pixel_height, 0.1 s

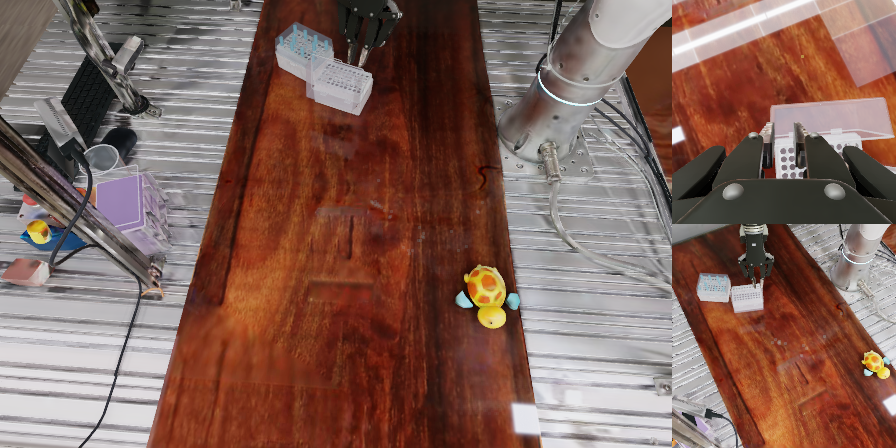R 41 532 639, -21 89 -41, -89 0 47, 16. Camera 691, 0 89 45, 100 0 0

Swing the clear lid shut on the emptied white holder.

R352064158512496494501
